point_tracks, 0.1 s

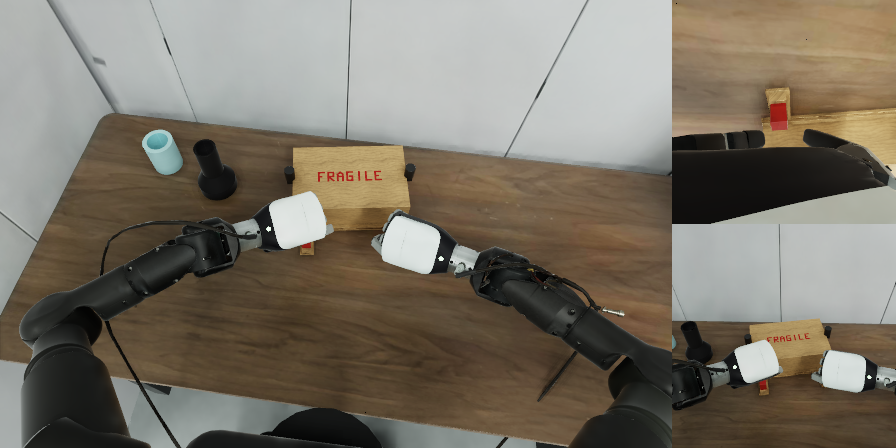R 117 26 872, -3 -1 100, -100 -5 -3, 34, tips -57 126 170, -53 178 166, -39 119 98, -57 126 97, -77 128 95. L -57 16 873, 2 26 97, 100 -10 1, 33, tips 57 127 171, 53 181 163, 41 124 102, 57 127 101, 77 129 98. Camera 846, 0 -48 -88
0: (409.3, 240.5, 0.752)
1: (411.3, 238.4, 0.873)
2: (383.0, 237.0, 0.871)
3: (-0.057, 0.126, 0.170)
4: (-0.053, 0.178, 0.166)
5: (-0.039, 0.119, 0.098)
6: (-0.057, 0.126, 0.097)
7: (-0.077, 0.128, 0.095)
10: (300.1, 215.1, 0.757)
11: (319.8, 231.0, 0.873)
12: (292.1, 233.7, 0.873)
13: (0.057, 0.127, 0.171)
14: (0.053, 0.181, 0.163)
15: (0.041, 0.124, 0.102)
16: (0.057, 0.127, 0.101)
17: (0.077, 0.129, 0.098)

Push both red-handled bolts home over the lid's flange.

0: (408.8, 243.6, 0.764)
1: (411.2, 239.7, 0.884)
2: (383.5, 240.5, 0.883)
4: (-0.053, 0.177, 0.166)
10: (301.6, 222.8, 0.766)
11: (319.5, 237.6, 0.883)
12: (291.7, 238.2, 0.882)
13: (0.057, 0.128, 0.171)
14: (0.053, 0.180, 0.163)
